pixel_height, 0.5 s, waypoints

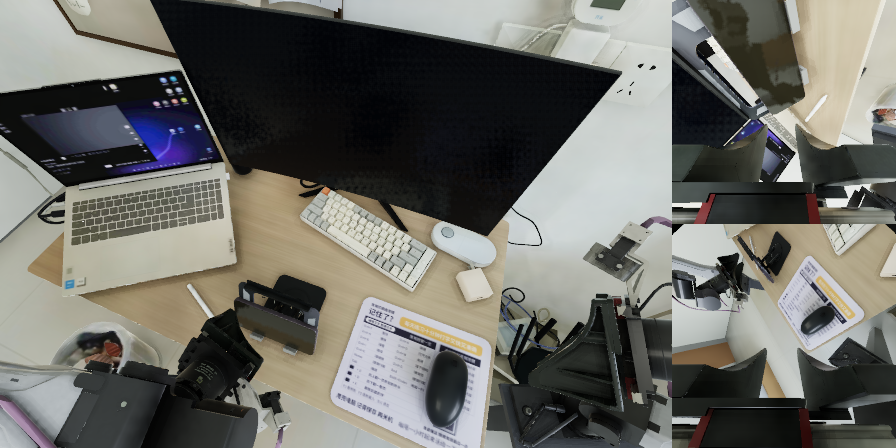R 240 400 53, -75 62 25, 67 68 31, 49. L -189 520 133, 21 71 67, -55 65 -53, 43. Camera 626, -1 84 54, 100 1 0

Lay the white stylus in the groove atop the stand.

R544369226500500500499 L199305131435512531499
